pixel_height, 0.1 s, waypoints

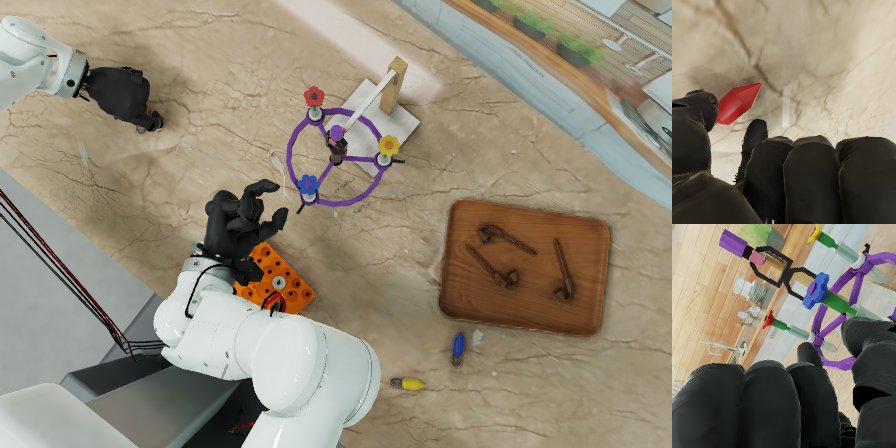R -86 1106 157, 90 28 34, 36 0 -93, 26, tips -28 -116 187, -10 -154 199, -24 -119 109, -11 -114 98, 0 -120 88. L -350 1272 338, 1 100 0, 100 -1 -6, 30, tips -44 133 200, -34 165 195, -32 128 106, -16 126 95, -5 130 83. Camera 1292, 0 99 11, 100 0 0

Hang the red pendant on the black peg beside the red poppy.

R279199186500499500502t501500500i500501499 L143115012500500500502t501501500i500500500
